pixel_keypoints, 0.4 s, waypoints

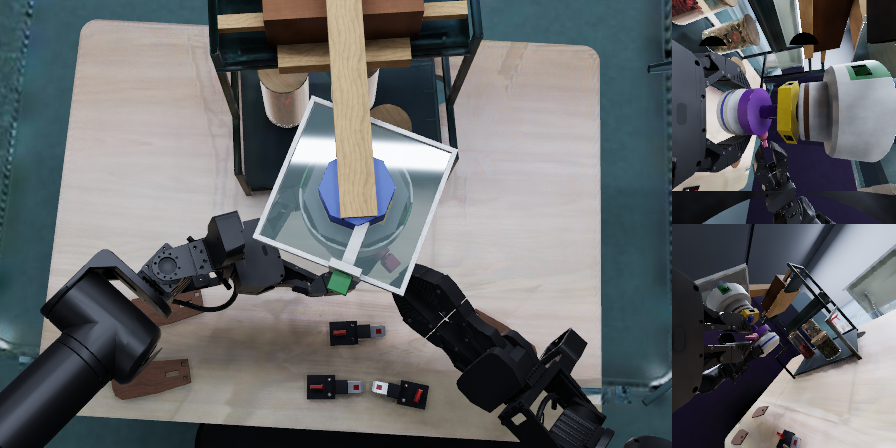R 85 67 985, -70 -70 15, -46 60 65, 19. L 36 2 1035, 92 -26 29, 32 93 -18, 84. Camera 1206, 0 -20 -98

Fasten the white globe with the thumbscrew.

R645694499572582496572585505 L438542500541554501517453499
